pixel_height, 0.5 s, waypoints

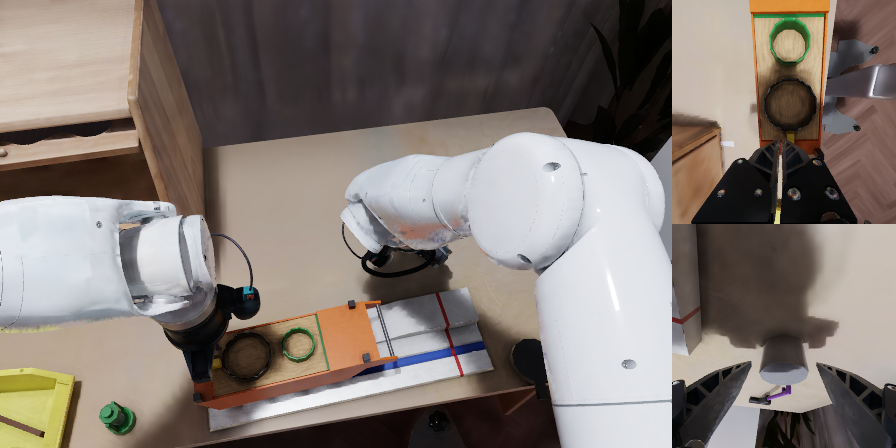R 161 768 474, 40 86 31, -62 0 78, 79. L -176 680 236, 0 100 -1, 22 -1 -98, 0. Camera 817, 0 84 55, 100 0 0

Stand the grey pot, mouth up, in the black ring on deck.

R429239031500500500501 L207341155502501501500
